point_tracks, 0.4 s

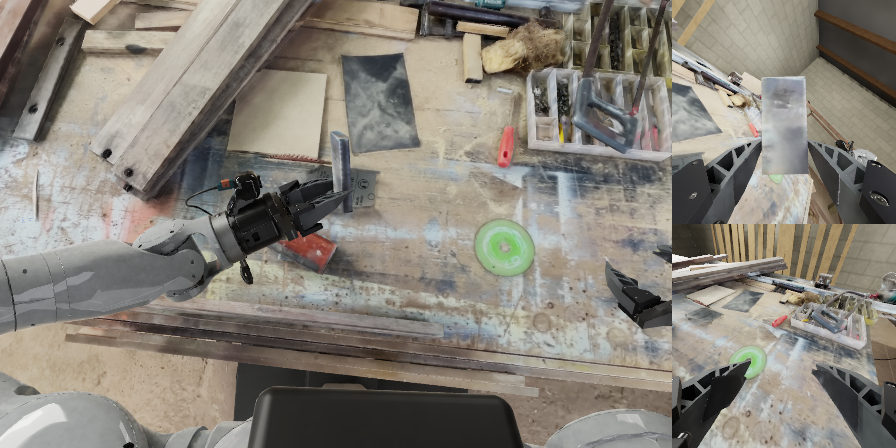R 446 58 667, -26 -57 78, 94 -33 8, 79. L 5 -50 660, 91 -40 11, 27 38 -88, 51. Camera 824, 0 -29 -96
0: (710.7, 323.3, 0.574)
1: (607.2, 274.2, 0.663)
2: (666.6, 252.0, 0.671)
10: (263.3, 223.0, 0.648)
11: (346.2, 197.9, 0.629)
12: (332.7, 182.7, 0.692)

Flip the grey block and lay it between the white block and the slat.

0: (700.3, 318.2, 0.582)
1: (598.3, 270.0, 0.667)
2: (655.0, 247.5, 0.679)
10: (263.5, 222.1, 0.647)
11: (344.9, 195.2, 0.634)
12: (334.3, 183.1, 0.684)
